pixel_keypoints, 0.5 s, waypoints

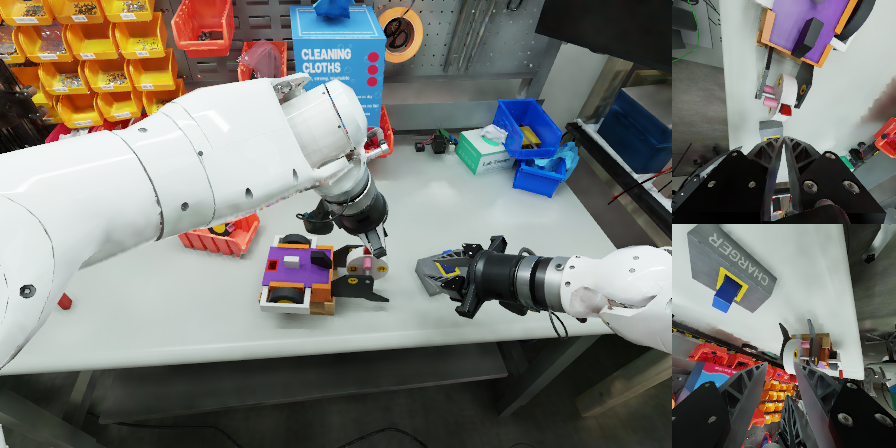R 170 74 639, -60 -1 80, -55 74 -40, 31. L 74 18 636, 33 40 86, -30 -82 49, 0. Camera 658, 0 -69 -73

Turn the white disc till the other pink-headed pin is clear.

R664575501602540494594586508 L515498549536528538538543541
